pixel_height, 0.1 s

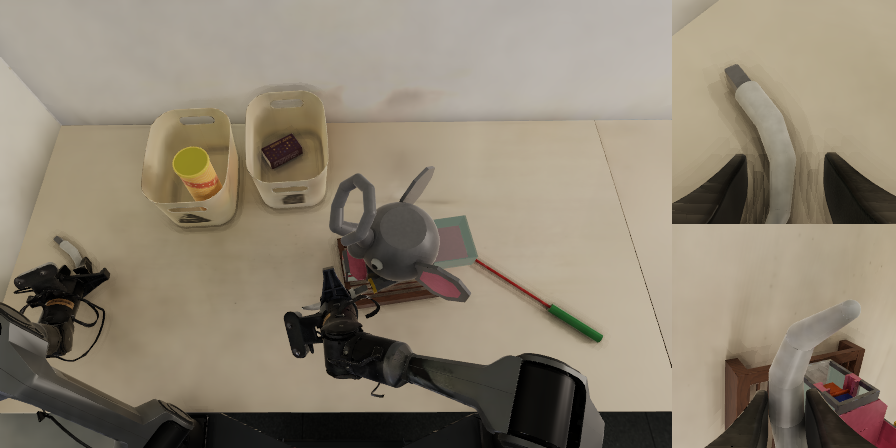R -8 805 212, -5 85 53, -22 -53 82, 18. L -581 890 314, -28 51 81, 93 -7 37, 40. Camera 915, -1 91 42, 100 1 0

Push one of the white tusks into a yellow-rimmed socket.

R339302108500498500485 L076265021500502502499
